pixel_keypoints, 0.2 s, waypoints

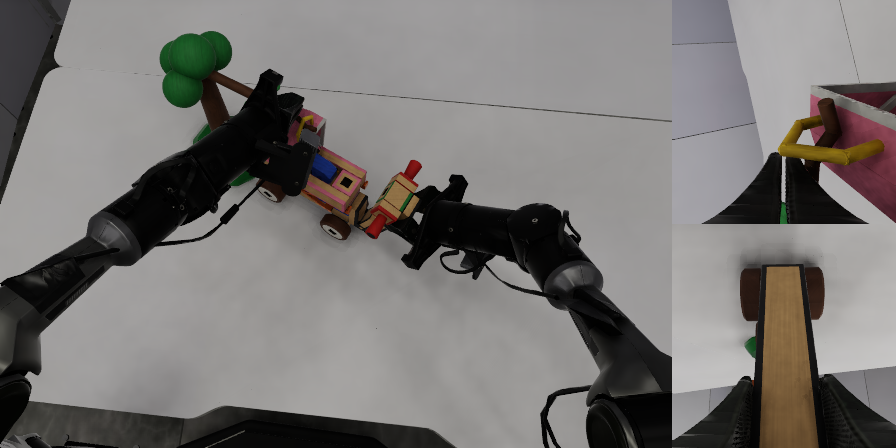R 90 -13 787, -64 -13 76, -53 79 -31, 31. L -56 -157 712, 48 -55 69, -25 66 71, 0. Camera 870, 0 -35 -94

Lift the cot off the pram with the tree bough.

R630503500570470498555502503 L403391517454342520457325521
